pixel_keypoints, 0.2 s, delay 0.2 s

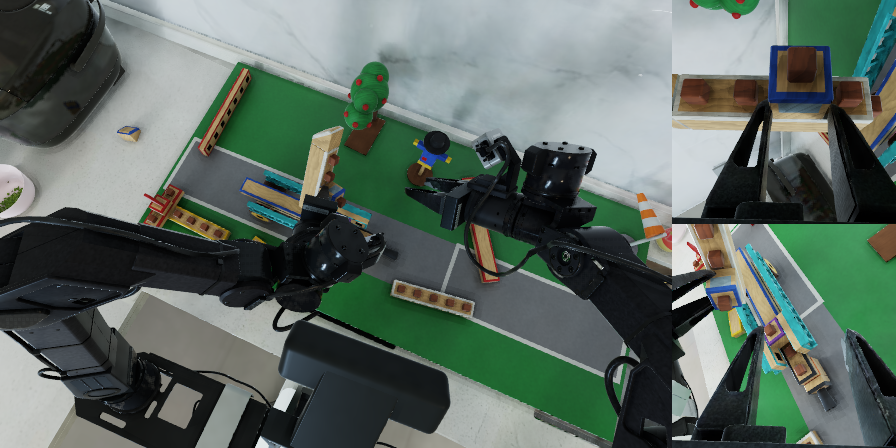R 137 -56 550, -71 -33 62, 70 -35 62, 49. L -24 -39 571, 11 -66 74, -22 71 67, 31. Camera 740, 0 -29 -96

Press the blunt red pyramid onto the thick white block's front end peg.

R699494497606474518632454515 L473534485487466476488450513
